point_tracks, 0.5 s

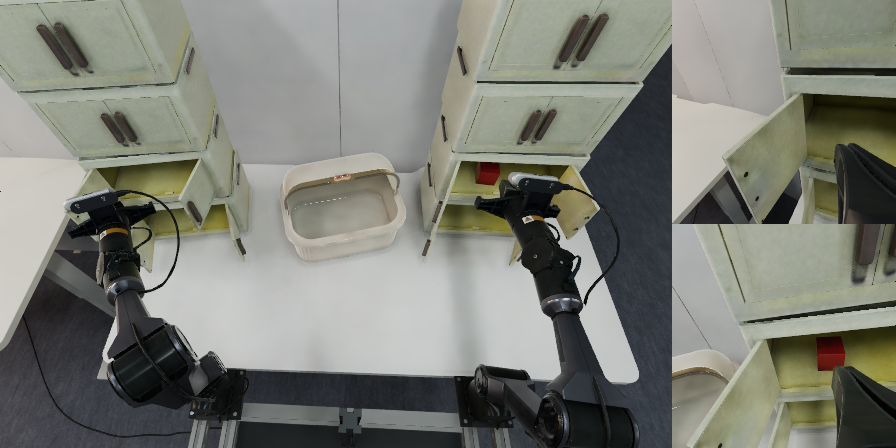R 364 -81 813, 2 -63 78, 99 10 6, 0. L -502 -53 844, -46 -60 65, 89 -33 32, 0. Camera 1024, -2 -54 -84
0: (526.2, 221.3, 0.720)
1: (501.0, 185.9, 0.812)
2: (510.0, 187.0, 0.814)
10: (115.7, 233.4, 0.765)
11: (116.0, 199.0, 0.847)
12: (106.3, 201.8, 0.840)

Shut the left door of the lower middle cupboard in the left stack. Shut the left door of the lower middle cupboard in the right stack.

0: (493.1, 249.8, 0.756)
1: (469.5, 209.1, 0.839)
2: (478.0, 209.5, 0.842)
10: (95.2, 256.5, 0.774)
11: (98.6, 218.6, 0.854)
12: (88.8, 221.3, 0.848)
